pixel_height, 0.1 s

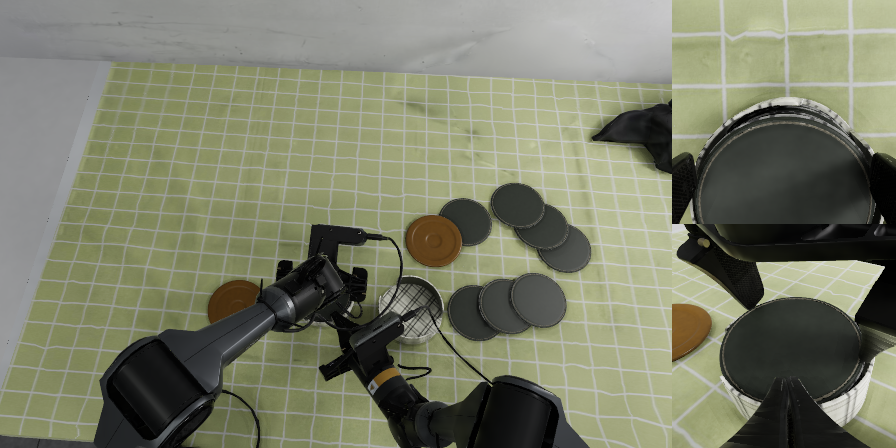R 11 886 238, -51 32 80, 85 2 53, 0. L -15 881 307, 1 94 34, 100 2 -9, 96. Camera 931, 1 90 43, 100 -1 0

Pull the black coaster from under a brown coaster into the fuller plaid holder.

R342330018492498492500 L324278054502501499495
